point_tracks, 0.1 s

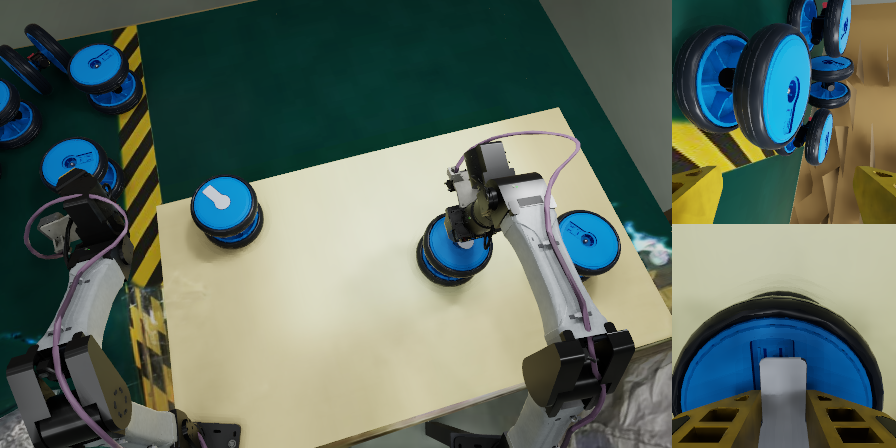R 251 7 864, -4 20 98, 97 -23 9, 22. L -494 -64 864, -60 -47 65, -29 -63 -72, 67. Camera 956, 0 -36 -93
0: (484.9, 214.0, 0.747)
1: (452.4, 230.1, 0.863)
2: (472.3, 225.2, 0.866)
10: (102.8, 219.6, 0.786)
11: (71.7, 176.1, 0.833)
12: (102.4, 206.2, 0.896)

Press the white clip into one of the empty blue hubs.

0: (480.7, 213.6, 0.758)
1: (450.2, 230.1, 0.873)
2: (467.7, 225.5, 0.877)
10: (102.7, 219.6, 0.786)
11: (71.4, 175.9, 0.832)
12: (102.6, 206.4, 0.896)
